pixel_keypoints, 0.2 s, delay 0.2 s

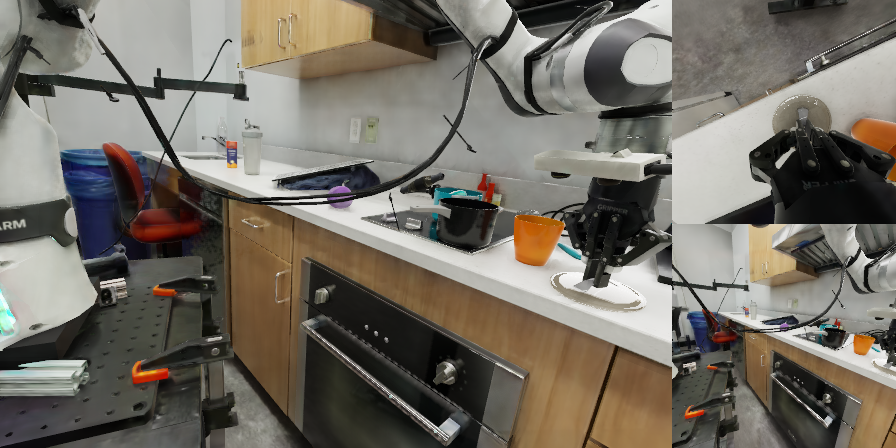R 378 77 478, -6 96 26, -27 -27 93, 12. Camera 201, 6 -96 -26

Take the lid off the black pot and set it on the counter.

R784459498768587505751575491
